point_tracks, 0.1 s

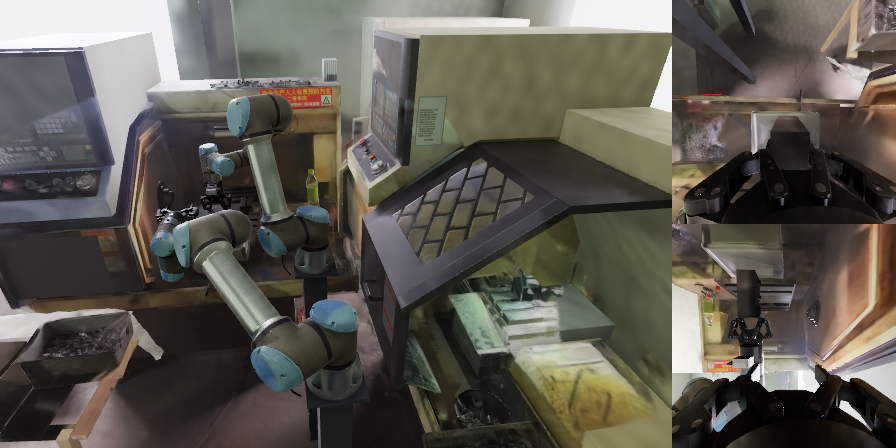R -618 -70 1649, -14 -46 88, -99 6 -12, 88. L -530 -39 1869, 0 89 46, -99 7 -12, 52. Camera 1223, 0 -88 -47
0: (174.8, 220.2, 1.544)
1: (194.9, 205.7, 1.655)
2: (166.9, 207.3, 1.642)
10: (215.0, 190.8, 1.814)
11: (210.5, 215.9, 1.865)
12: (226.9, 214.9, 1.874)

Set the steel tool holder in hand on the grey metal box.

10: (215.8, 192.3, 1.821)
11: (215.7, 216.9, 1.874)
12: (223.0, 216.5, 1.878)
